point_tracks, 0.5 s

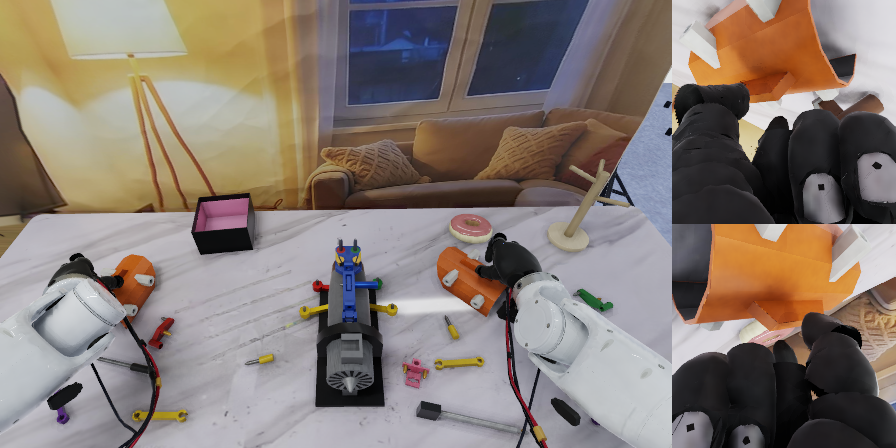R 301 79 795, -48 17 86, -71 50 -50, 21, tips -53 -115 189, -43 -144 198, -50 -116 104, -25 -109 113, -14 -106 108. L -460 113 772, 15 6 99, -98 -13 16, 27, tips -20 119 208, -8 144 207, -23 116 122, -2 109 119, 11 106 111. Camera 703, -2 -71 -70
0: (539.3, 257.3, 0.692)
1: (489.5, 257.7, 0.805)
2: (479.1, 268.7, 0.785)
3: (-0.053, -0.115, 0.189)
4: (-0.043, -0.144, 0.198)
5: (-0.050, -0.116, 0.104)
6: (-0.025, -0.109, 0.113)
7: (-0.014, -0.106, 0.108)
10: (49.5, 287.2, 0.654)
11: (92.0, 279.5, 0.776)
12: (113.1, 283.2, 0.769)
13: (-0.020, 0.119, 0.208)
14: (-0.008, 0.144, 0.207)
15: (-0.023, 0.116, 0.122)
16: (-0.002, 0.109, 0.119)
17: (0.011, 0.106, 0.111)

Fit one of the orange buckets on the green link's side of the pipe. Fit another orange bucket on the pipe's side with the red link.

0: (531.2, 262.5, 0.708)
1: (483.7, 262.0, 0.822)
2: (472.6, 273.8, 0.800)
3: (-0.052, -0.116, 0.189)
4: (-0.042, -0.143, 0.198)
10: (58.2, 291.6, 0.673)
11: (98.2, 282.8, 0.795)
12: (119.9, 286.8, 0.787)
13: (-0.020, 0.120, 0.208)
